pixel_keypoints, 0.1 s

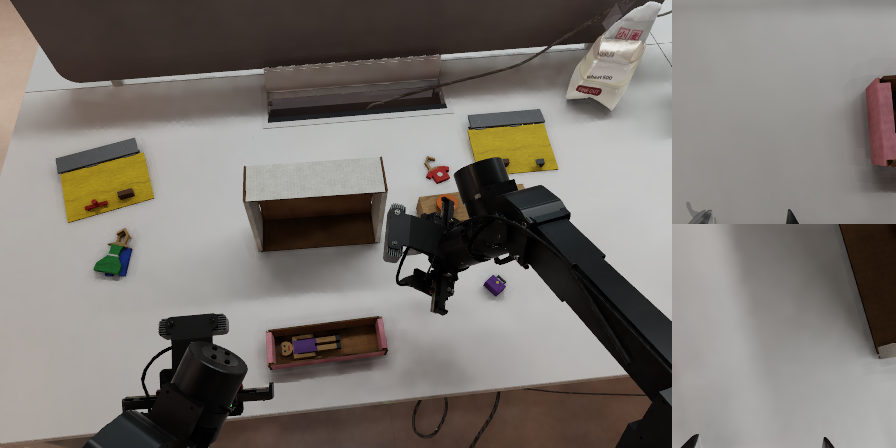R 108 64 731, -54 31 78, 19 -86 47, 46. L -167 202 643, -9 -4 99, 99 -5 9, 26. Camera 756, 0 -50 -87

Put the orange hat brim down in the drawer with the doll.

R649511508583570508591510510 L357786500
